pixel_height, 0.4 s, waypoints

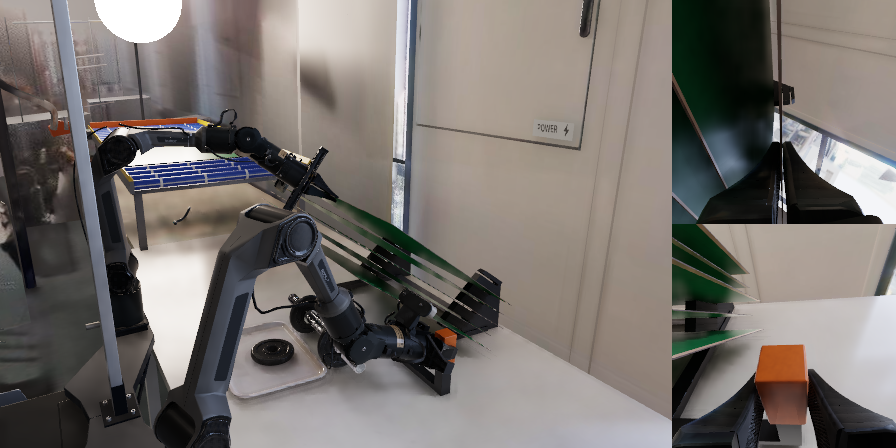R 203 510 879, 79 36 50, 52 6 -85, 32. L -10 290 1155, 83 55 4, 52 -81 27, 2. Camera 610, 0 29 96, 100 0 0

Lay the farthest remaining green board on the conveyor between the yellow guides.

R444347100500500500468 L304174378502500496498
